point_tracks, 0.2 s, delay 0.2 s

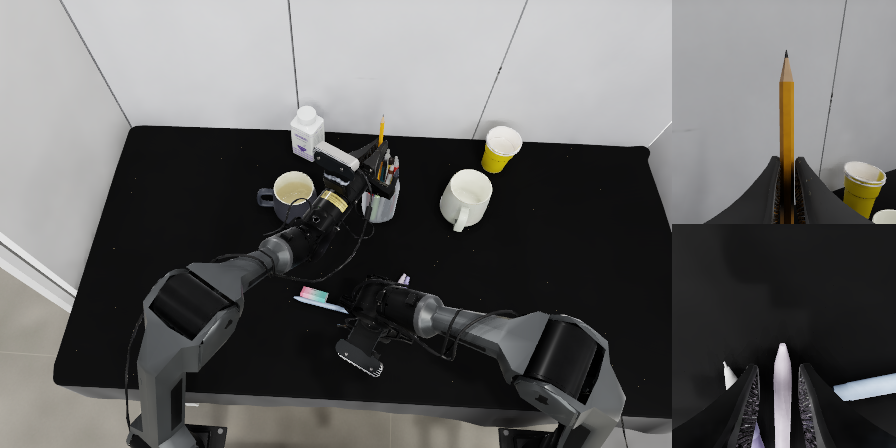R 74 193 903, 6 37 93, -86 -44 24, 21. L 77 -138 858, 58 -75 31, 80 47 -37, 7. Camera 900, 1 -48 -88
0: (376.5, 314.1, 0.792)
1: (385.3, 332.4, 0.898)
2: (366.0, 321.7, 0.908)
10: (340.3, 195.6, 0.820)
11: (385.8, 149.0, 0.853)
12: (373.1, 142.9, 0.863)

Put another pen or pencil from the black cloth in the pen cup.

0: (378.2, 313.7, 0.796)
1: (381.3, 328.7, 0.905)
2: (371.9, 323.4, 0.910)
10: (337.7, 216.2, 0.872)
11: (380.0, 171.5, 0.906)
12: (369.3, 166.1, 0.915)
